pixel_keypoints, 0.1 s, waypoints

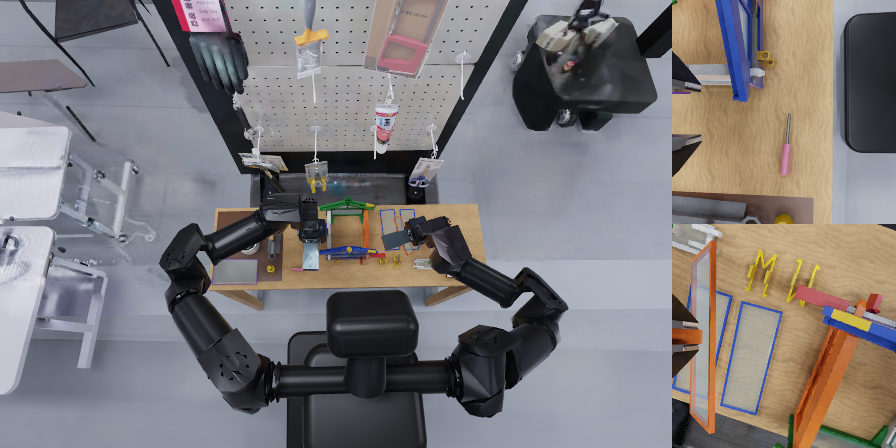R 245 32 1206, -9 10 99, -33 -94 6, 11. L -70 50 1168, 0 32 95, -100 3 -1, 33. Camera 1354, 0 -32 -95

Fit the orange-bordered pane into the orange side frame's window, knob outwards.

R582500502568513499566505499 L476506500468523500488523500
